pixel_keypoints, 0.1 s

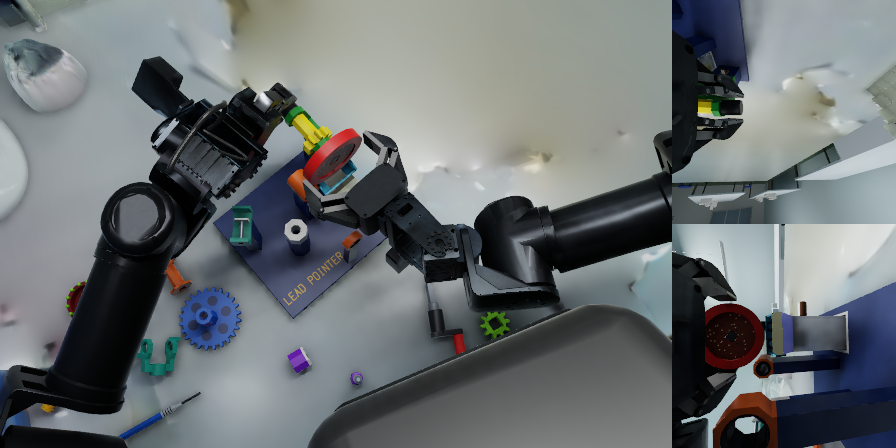R -8 -96 768, -65 -65 40, -75 63 -20, 104. L -80 -165 774, 34 -45 83, 54 -63 -56, 33. Camera 907, 0 -25 -97

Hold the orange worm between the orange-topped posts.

R559488499531368500467445501 L398368489450303488431349492
